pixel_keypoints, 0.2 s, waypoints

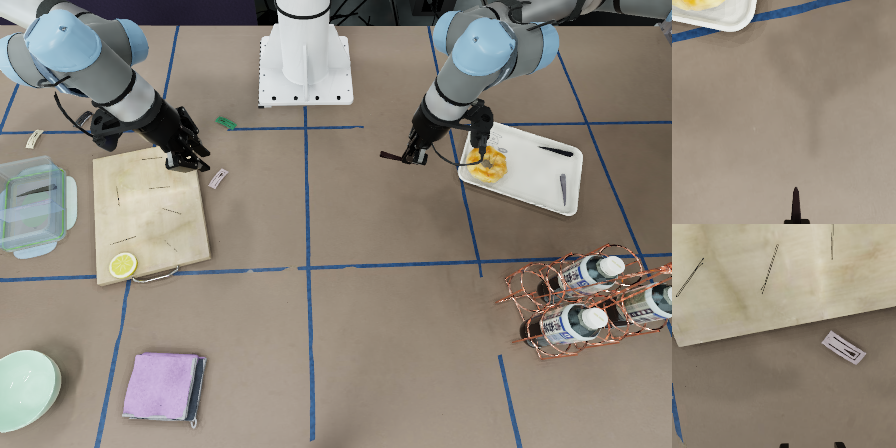R -274 -132 755, 30 36 88, -11 -91 41, 34. L 160 -147 813, -19 38 90, -17 89 -41, 8. Camera 810, 4 -41 -91

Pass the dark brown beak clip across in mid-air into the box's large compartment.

R388342509421411509421382505 L538345470520405473520393470
